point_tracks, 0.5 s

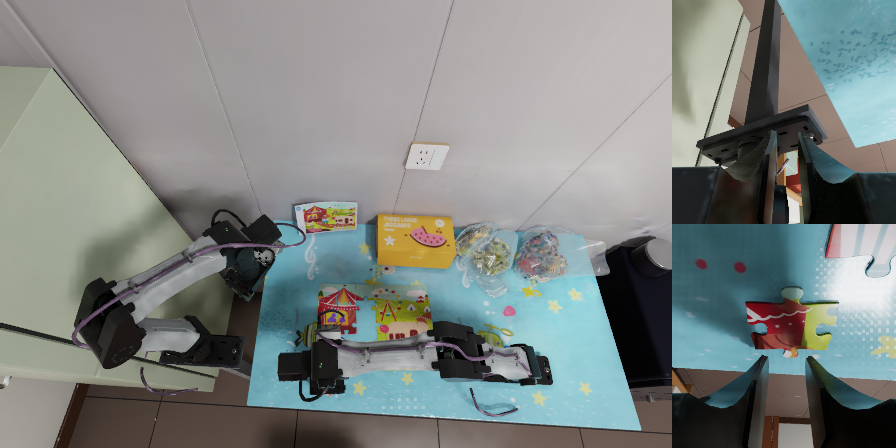R -23 411 890, -2 47 88, 100 -2 3, 28. L -227 177 906, 0 47 88, 86 46 -24, 16. Camera 1001, 1 -47 -88
0: (326.7, 385.6, 0.784)
1: (317.2, 389.3, 0.890)
2: (336.5, 388.7, 0.891)
10: (234.7, 277.7, 0.800)
11: (252.1, 297.3, 0.902)
12: (240.7, 290.2, 0.911)

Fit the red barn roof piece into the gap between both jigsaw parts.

0: (327.1, 389.5, 0.781)
1: (317.6, 392.5, 0.887)
2: (336.8, 391.9, 0.888)
10: (234.8, 277.7, 0.800)
11: (252.0, 297.3, 0.902)
12: (240.8, 290.2, 0.911)
